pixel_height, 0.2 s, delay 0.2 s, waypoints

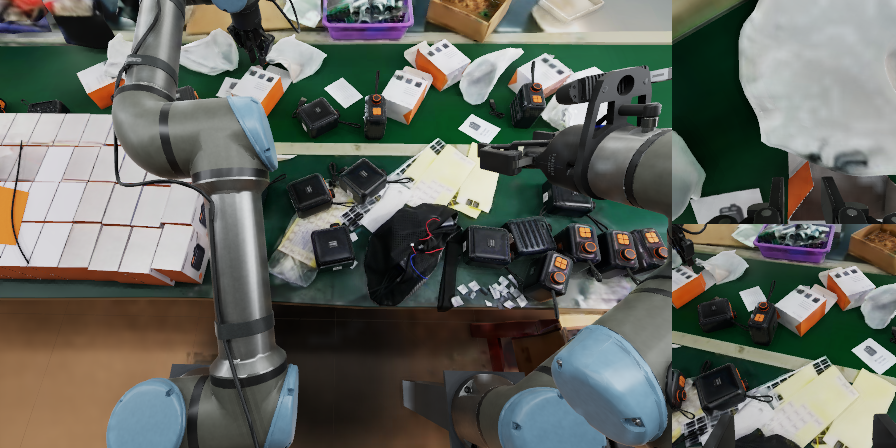R 252 422 315, -20 70 69, 97 3 25, 88. L -237 689 819, 0 100 -1, 90 0 -44, 28. Camera 752, -2 92 40, 100 2 0

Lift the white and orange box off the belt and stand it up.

R490149312503497500500 L257066037496500502501
